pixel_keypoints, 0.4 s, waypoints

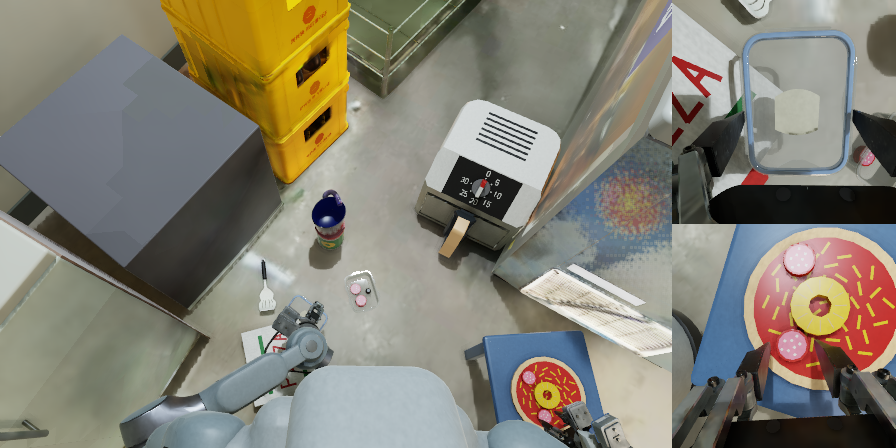R 495 449 1072, -15 3 99, 92 -36 14, 43. L -87 275 1354, -7 -3 100, 57 -82 2, 91. Camera 1449, -1 -37 -93

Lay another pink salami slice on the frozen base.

R752823477706796480726781479 L471656500477626500464655500
